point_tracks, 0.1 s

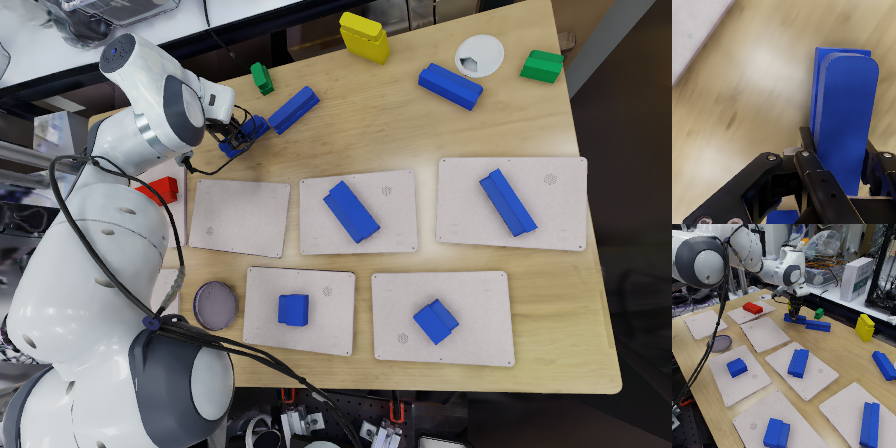R -222 -215 802, 27 10 96, -51 -83 23, 32. Camera 700, -28 -10 -95
0: (213.8, 115.4, 0.687)
1: (249.6, 144.0, 0.796)
2: (240.1, 127.7, 0.808)

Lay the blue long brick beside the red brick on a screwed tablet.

0: (197.5, 117.1, 0.656)
1: (234.4, 141.5, 0.768)
2: (230.5, 135.1, 0.773)
